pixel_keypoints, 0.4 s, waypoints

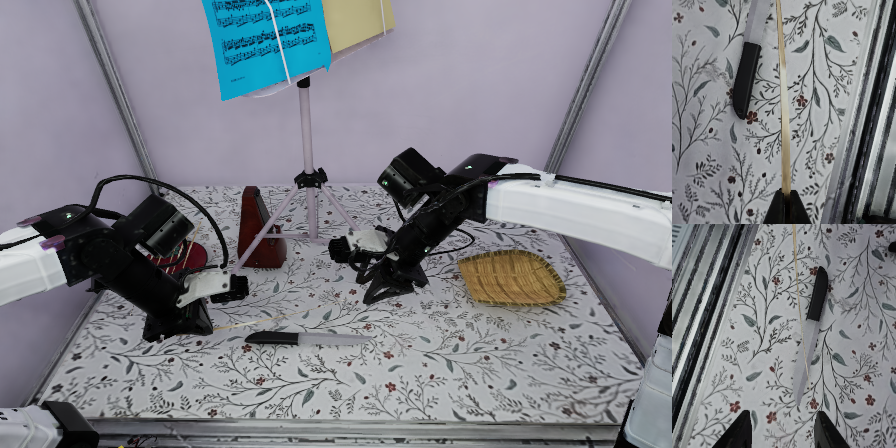R 50 104 607, -57 69 45, -22 -66 72, 36. L -208 167 597, 39 64 66, 19 65 -74, 4. Camera 663, -2 -76 -65

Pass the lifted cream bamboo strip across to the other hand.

R570535514528630513518590512 L322589495375660493376644488
